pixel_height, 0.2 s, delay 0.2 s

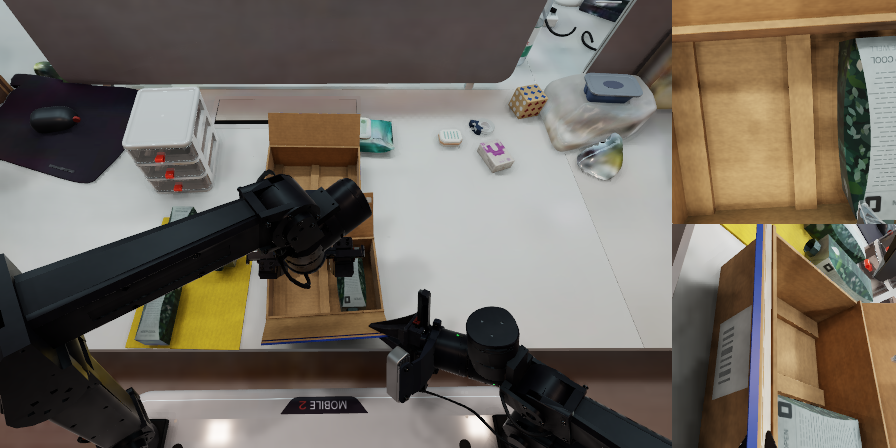R 71 603 154, -85 38 36, -4 -74 68, 4. L -41 570 251, 0 97 23, 100 -1 3, 67. Camera 704, 0 86 50, 100 -1 0

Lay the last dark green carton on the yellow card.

R377329101500500500496 L336265133501497502501
